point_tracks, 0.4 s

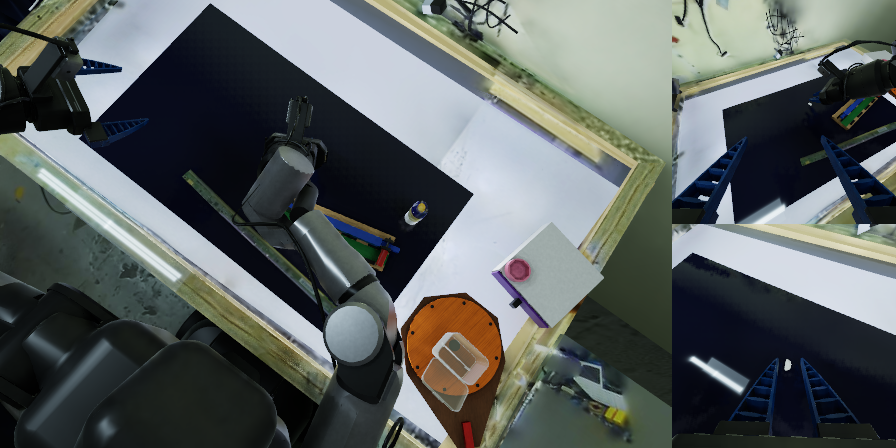R -71 -179 923, 8 -47 88, 99 16 0, 30. L -348 -213 712, 69 -28 67, 49 86 -15, 101. Camera 927, 4 -20 -98
0: (293.8, 159.7, 0.817)
1: (291.4, 139.2, 0.923)
2: (314.6, 143.0, 0.923)
10: (44.1, 102.7, 0.632)
11: (142.2, 126.1, 0.703)
12: (111.7, 66.8, 0.721)

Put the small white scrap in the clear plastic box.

0: (293.3, 162.7, 0.831)
1: (290.6, 142.1, 0.937)
2: (314.1, 146.0, 0.937)
